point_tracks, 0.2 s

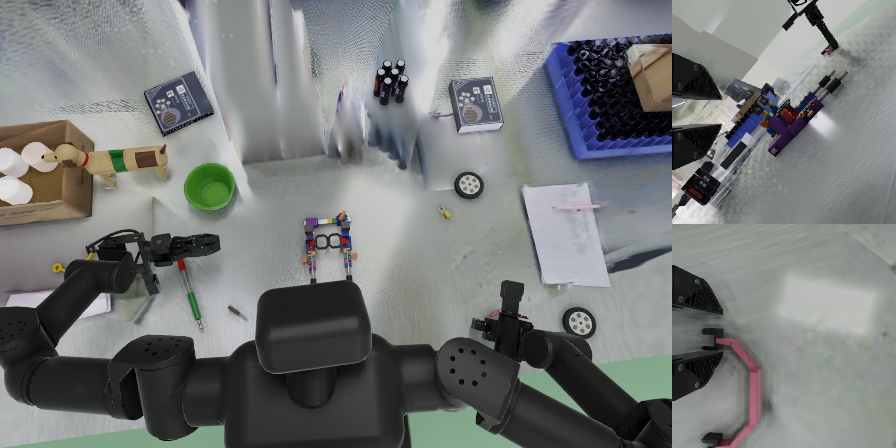R 418 281 1170, 6 12 99, 98 18 -8, 36. L -319 51 1120, 96 -13 26, -29 -49 82, 24. Camera 1224, -1 -30 -96
0: (501.2, 331.0, 1.051)
1: (476.8, 323.3, 1.172)
2: (497.1, 327.4, 1.168)
10: (167.6, 249.6, 1.089)
11: (215.2, 238.9, 1.138)
12: (216.1, 247.6, 1.102)

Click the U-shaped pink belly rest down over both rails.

0: (500.4, 330.4, 1.058)
1: (476.9, 323.0, 1.179)
2: (495.6, 326.7, 1.175)
10: (167.6, 249.6, 1.089)
11: (215.1, 239.0, 1.138)
12: (216.0, 247.6, 1.102)
